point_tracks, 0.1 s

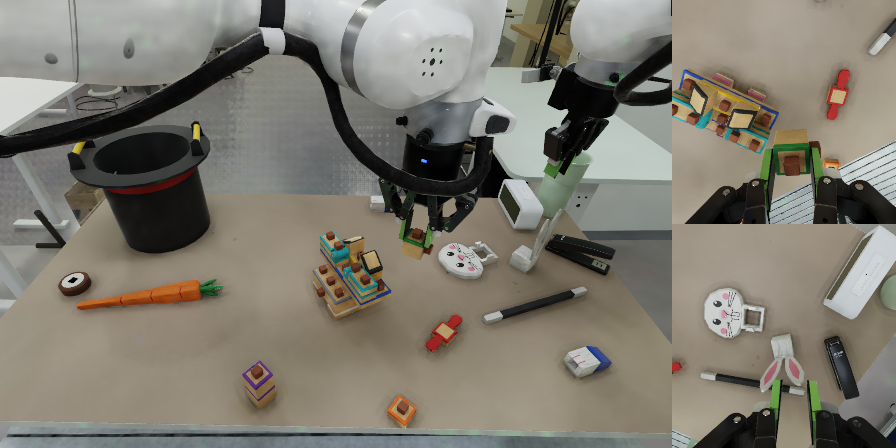R 410 -105 688, -3 74 67, 88 -30 37, 22. L 124 16 568, -1 78 62, 86 33 -39, 31. Camera 562, 1 -78 -62
0: (589.4, 105.7, 0.607)
1: (549.9, 170.2, 0.680)
2: (565.0, 164.8, 0.695)
10: (430.7, 165.7, 0.494)
11: (433.1, 240.5, 0.558)
12: (401.6, 229.2, 0.578)

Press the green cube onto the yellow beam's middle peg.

0: (589.5, 105.7, 0.607)
1: (550.1, 170.3, 0.680)
2: (565.1, 164.8, 0.695)
10: (418.7, 158.8, 0.501)
11: (413.3, 229.8, 0.572)
12: (400.6, 226.7, 0.578)
